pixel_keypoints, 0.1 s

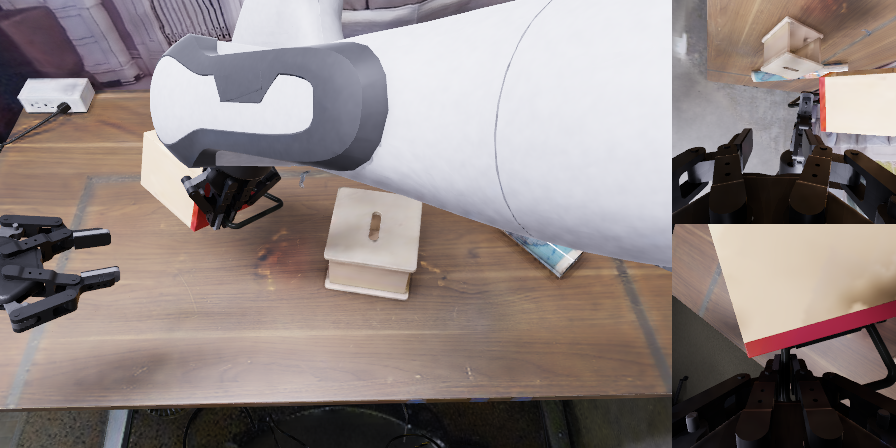R -153 -12 651, -38 62 69, 77 -20 60, 8. L -263 37 542, 85 -13 51, -43 -74 51, 45. Camera 792, 0 -57 -82

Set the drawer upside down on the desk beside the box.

R374462562370536586382526573 L107610353224563414234634414
